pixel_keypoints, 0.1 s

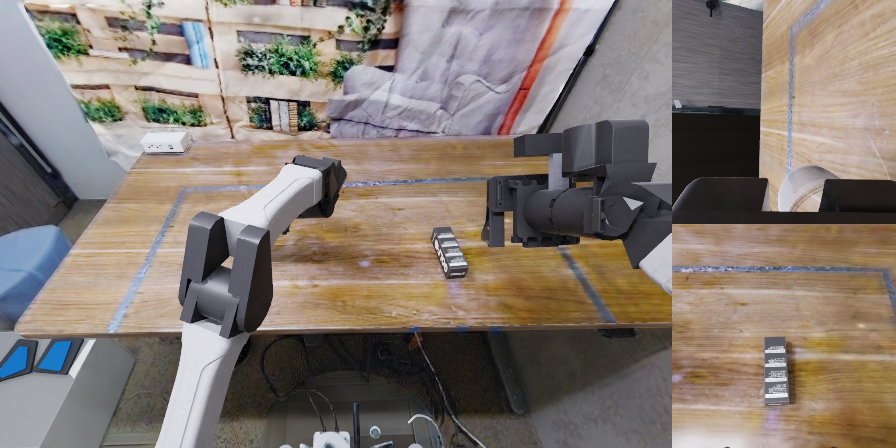R 284 20 519, -1 -6 100, 100 -4 0, 73. L -193 -2 671, -84 2 55, 44 61 65, 5. Camera 624, -2 -69 -72

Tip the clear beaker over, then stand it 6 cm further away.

R723533500 L449495496412503499407495506
